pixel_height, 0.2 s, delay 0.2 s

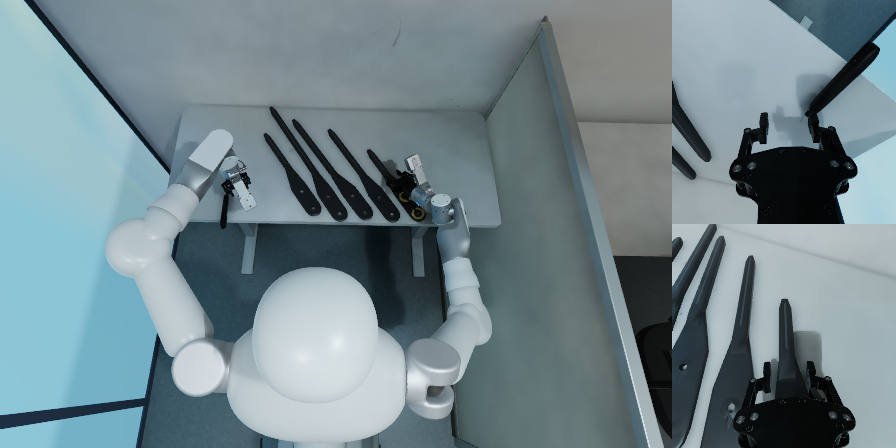R 229 1158 655, -44 50 74, 86 0 51, 43. L -303 1110 575, -5 100 8, -85 0 -53, 46. Camera 1202, 2 93 38, 100 -2 0

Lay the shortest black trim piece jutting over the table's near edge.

R388172032500500500499 L239189092500500500501
